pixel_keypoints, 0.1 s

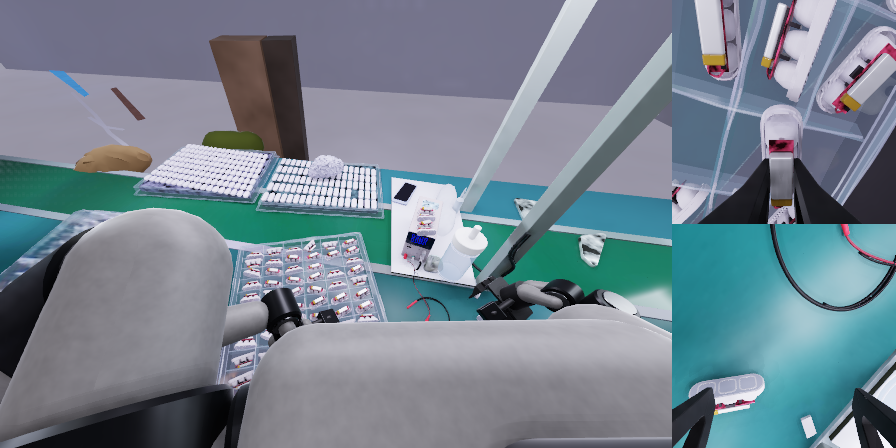R 409 237 627, -24 58 78, -46 -77 44, 77. L -92 327 586, 5 71 70, 46 61 -65, 13. Base. Camera 705, 0 -69 -72

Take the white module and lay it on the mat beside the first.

R684605489649648497628592484 L459647484472680494469668480
